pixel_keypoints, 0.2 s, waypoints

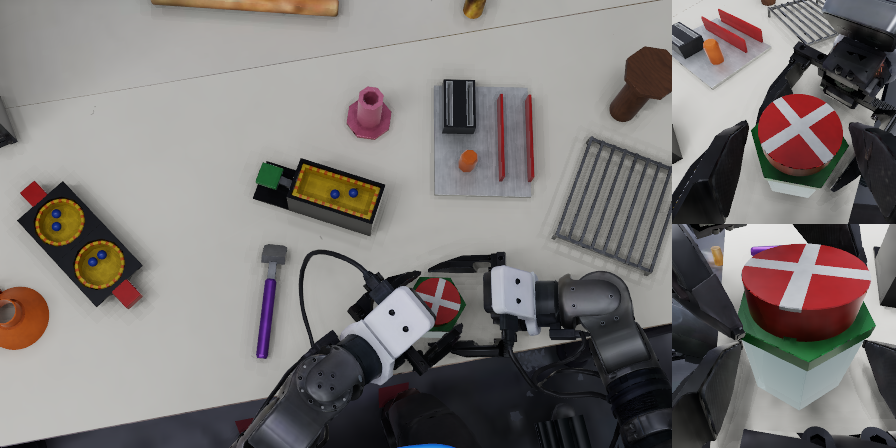R 114 92 942, -94 7 34, 3 -96 27, 76. L 102 85 898, 70 -42 58, 63 75 -22, 67. Camera 958, 0 -27 -96

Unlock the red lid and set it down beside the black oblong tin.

R710620500600687501601566500 L518706500621665500570575499
